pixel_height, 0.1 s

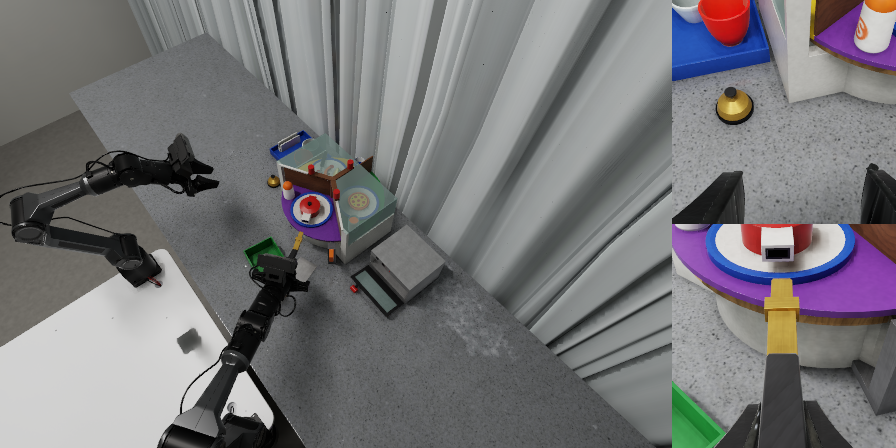R -120 931 473, 23 43 87, 97 -1 -25, 13. L -346 857 701, 73 60 34, 42 1 -91, 49. Camera 1065, 0 84 54, 100 0 0

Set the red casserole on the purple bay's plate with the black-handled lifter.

R291274119506505502487 L211177208500500500501
